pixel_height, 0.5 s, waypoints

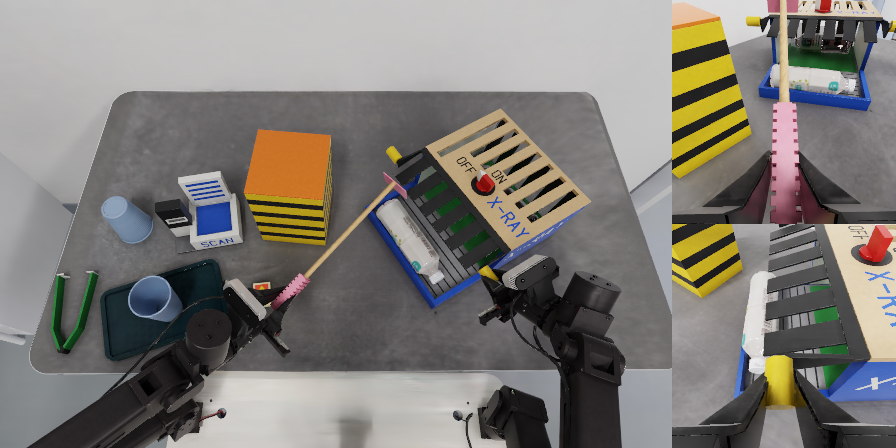R 284 723 235, -42 58 70, 86 2 50, 20. L -91 730 202, 64 41 65, 70 3 -71, 18. Camera 893, 0 90 43, 100 0 0

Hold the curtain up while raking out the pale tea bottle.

R489279123500500499488 L285288186511478487482
